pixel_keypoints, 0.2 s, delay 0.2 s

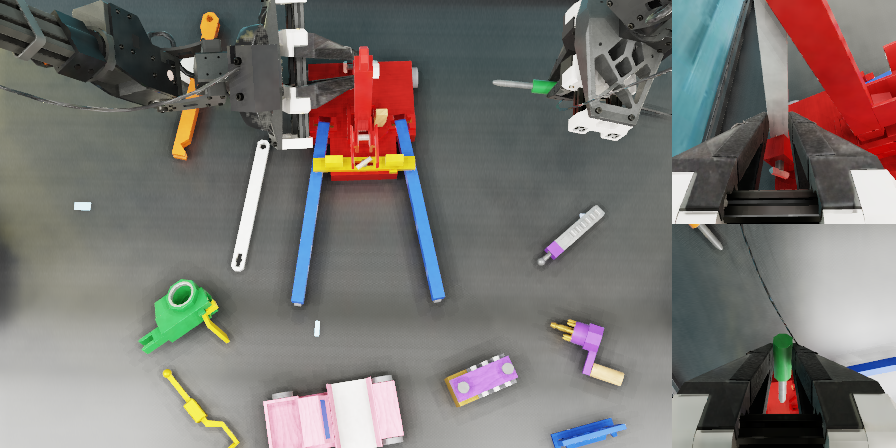R 216 -132 735, -19 25 95, -13 95 -28, 10. L 27 -160 786, 96 -10 25, 3 97 24, 12. Camera 780, -1 -27 -96

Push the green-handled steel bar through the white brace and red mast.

R742165457674254460674283464 L410275500526282498525252502
